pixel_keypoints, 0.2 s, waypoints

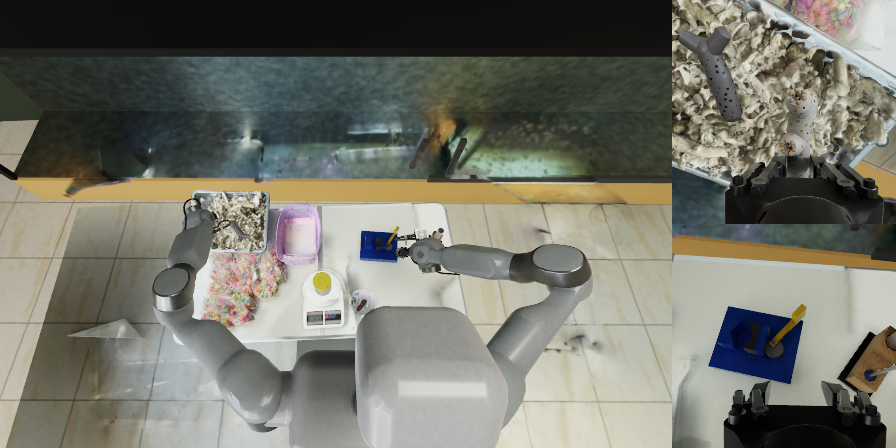R 275 105 1338, -4 6 100, 99 -12 5, 59. L -530 -14 1426, -21 -1 98, -88 43 -18, 26. Camera 1448, -1 -42 -91

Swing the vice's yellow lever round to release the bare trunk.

R578541500559542500581537500 L372499521374501521379498518
